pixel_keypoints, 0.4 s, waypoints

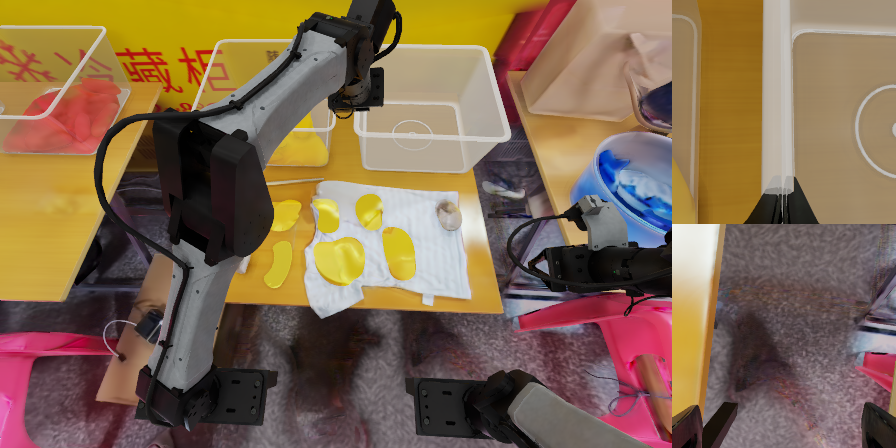R 380 68 482, -3 8 100, 100 -9 4, 75. L 48 -257 590, 15 -15 98, 99 0 -15, 3. Camera 547, -2 -44 -90

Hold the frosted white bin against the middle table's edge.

R794568500691563500746555500 L517296534526325528518326527
